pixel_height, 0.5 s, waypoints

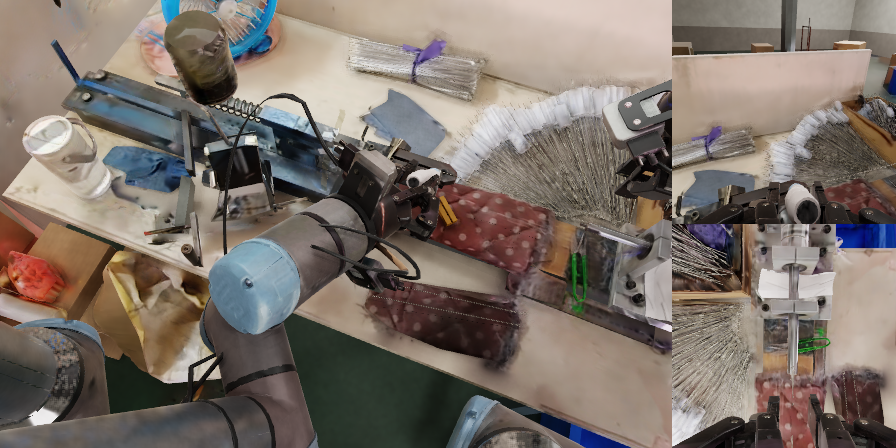R 357 500 289, -1 100 0, -36 0 -93, 26. L 108 537 314, 61 46 64, 73 -2 -68, 29. Camera 764, 0 91 42, 100 0 0

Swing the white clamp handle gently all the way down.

R631180264500500500499 L443185228530503532501
